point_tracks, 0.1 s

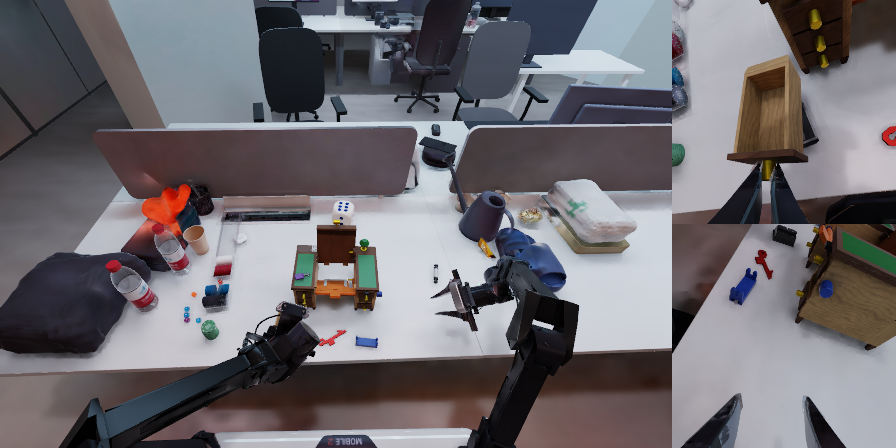R 293 235 835, -86 32 38, -16 -90 41, 40. L -143 287 758, -17 0 99, 92 35 16, 9. Camera 865, 1 -69 -72
0: (481.1, 295.6, 0.789)
1: (440.4, 315.8, 0.823)
2: (434.2, 294.8, 0.848)
10: (280.5, 353.4, 0.640)
11: (286.7, 335.0, 0.760)
12: (276.1, 331.8, 0.756)

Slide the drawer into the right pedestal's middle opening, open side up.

0: (481.1, 295.6, 0.789)
1: (440.4, 315.9, 0.823)
2: (434.2, 294.7, 0.848)
10: (290.6, 364.2, 0.628)
11: (295.1, 342.6, 0.749)
12: (288.0, 339.9, 0.746)
